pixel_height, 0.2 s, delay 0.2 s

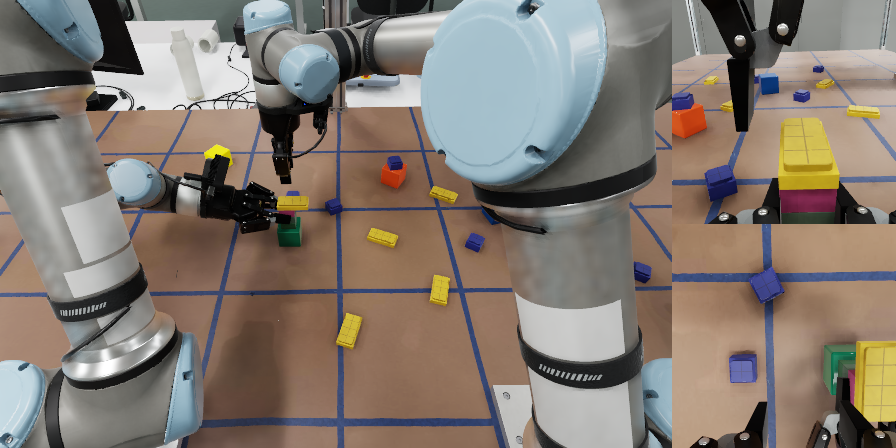R -108 525 659, 0 100 0, 1 0 -100, 50. L -109 587 598, 97 26 2, 2 1 -100, 32. Camera 668, 0 72 69, 100 1 0

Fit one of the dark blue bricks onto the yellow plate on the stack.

R289183060500500500501 L287213081500500500468
